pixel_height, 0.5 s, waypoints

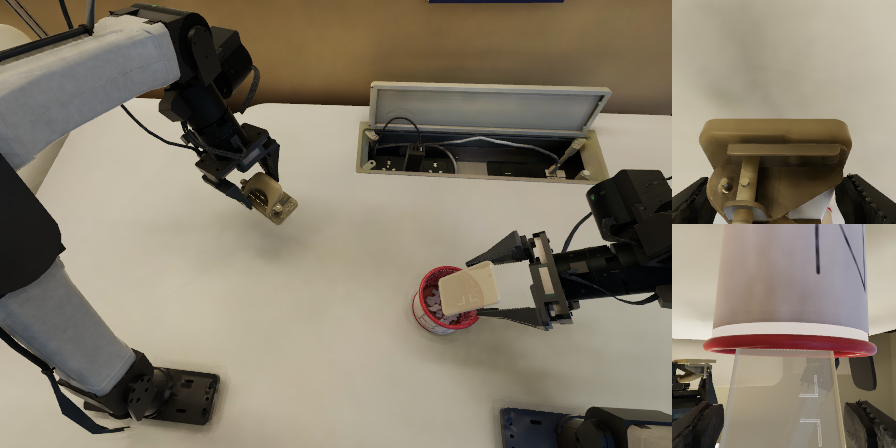R 174 438 110, -84 55 0, 1 2 -100, 54. L -150 451 283, 26 94 -23, 63 2 77, 51. Camera 566, -5 90 43, 100 5 0

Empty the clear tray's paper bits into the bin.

R489280170503475460460 L259189115500500500459
